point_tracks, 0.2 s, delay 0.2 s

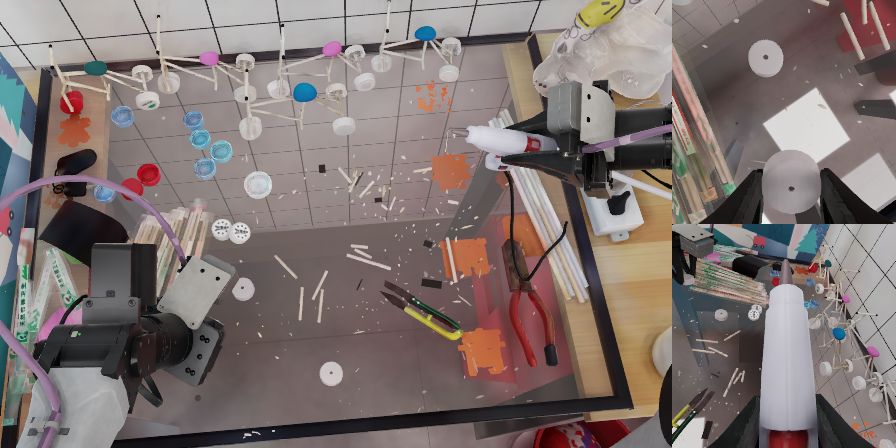R 182 -79 649, -89 -1 47, 7 -99 11, 24. L -156 130 773, 27 7 96, 87 41 -27, 28. Camera 853, 0 -38 -93
0: (647.8, 139.5, 0.593)
1: (515.2, 166.6, 0.647)
2: (516.9, 124.6, 0.652)
10: (152.6, 342.3, 0.658)
11: (223.1, 341.0, 0.766)
12: (190.2, 322.9, 0.780)

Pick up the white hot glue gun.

0: (648.0, 139.2, 0.593)
1: (515.6, 159.4, 0.647)
2: (516.7, 131.1, 0.651)
10: (142.4, 378.6, 0.663)
11: (197.1, 385.3, 0.775)
12: (170.1, 365.2, 0.784)
